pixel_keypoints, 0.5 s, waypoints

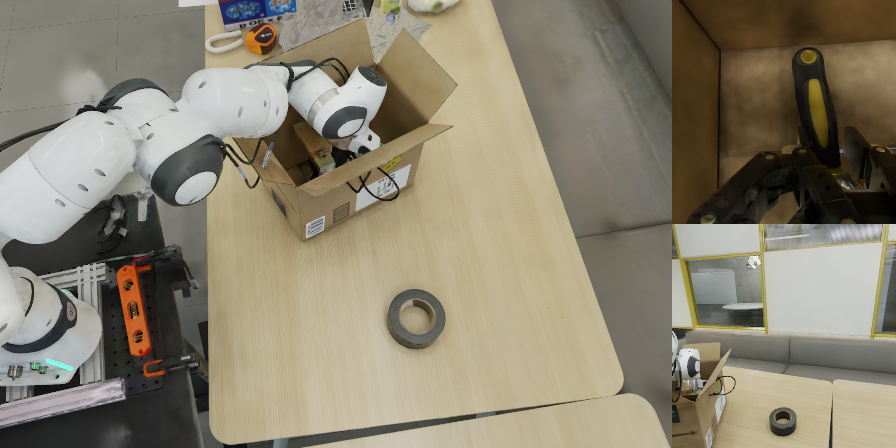R -49 -92 1340, -37 63 69, -49 -76 43, 28. Camera 1206, 1 -45 -89

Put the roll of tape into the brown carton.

R500394507490460503477432509
